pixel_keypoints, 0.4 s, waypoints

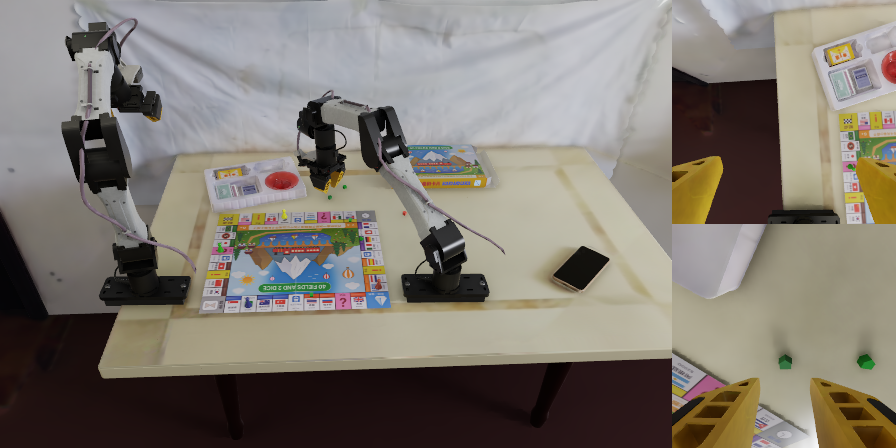R -22 -109 1575, 5 81 58, 63 -47 61, 35. L -486 -256 1295, 1 39 92, 100 1 -1, 94. Camera 923, 0 -79 -61

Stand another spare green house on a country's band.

R488401516486463511498449514 L279293500
